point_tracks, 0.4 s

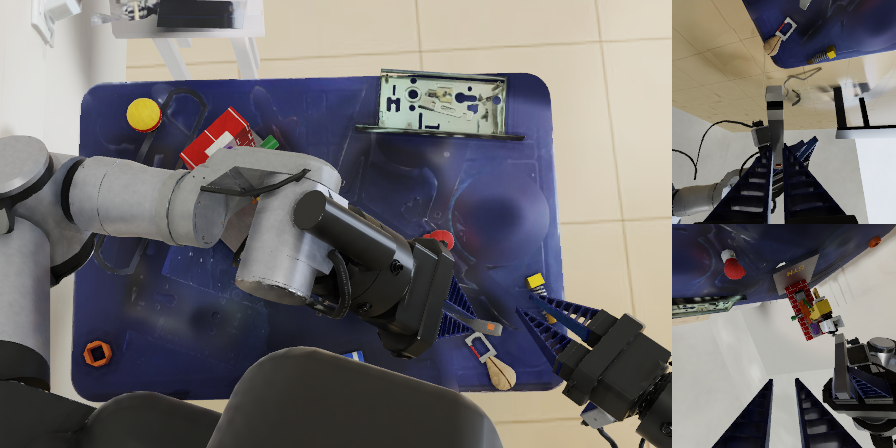R 217 93 931, -72 -50 48, -69 54 -47, 24. L 142 106 905, 61 37 70, 27 -93 25, 11. Camera 1166, 0 -18 -98
0: (625.3, 370.1, 0.873)
1: (541.3, 296.0, 0.941)
2: (518.3, 319.3, 0.920)
10: (405.0, 286.8, 0.821)
11: (469.8, 308.2, 0.909)
12: (463.1, 336.0, 0.901)

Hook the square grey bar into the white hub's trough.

0: (633.1, 342.2, 0.866)
1: (542.8, 282.6, 0.945)
2: (522.0, 311.9, 0.929)
10: (390.2, 286.8, 0.822)
11: (448.3, 327.9, 0.907)
12: (438.9, 343.6, 0.903)
